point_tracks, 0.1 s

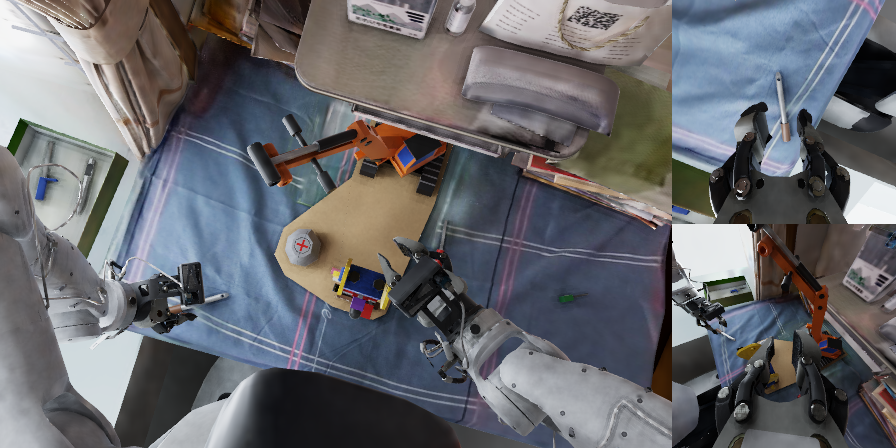R 74 37 852, -65 -64 41, 71 -70 3, 24. L -269 142 1121, 50 8 86, 17 97 -19, 37. Camera 1192, 0 -16 -99
0: (454.0, 312.3, 0.802)
1: (378.9, 262.4, 0.851)
2: (401.7, 239.8, 0.853)
10: (135.5, 304.8, 1.018)
11: (189.1, 318.6, 1.116)
12: (185.0, 287.4, 1.127)

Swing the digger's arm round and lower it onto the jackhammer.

0: (437.7, 307.5, 0.797)
1: (362.5, 258.5, 0.849)
2: (391.9, 231.1, 0.850)
10: (127.1, 311.2, 1.022)
11: (179.7, 323.1, 1.123)
12: (174.3, 291.7, 1.134)
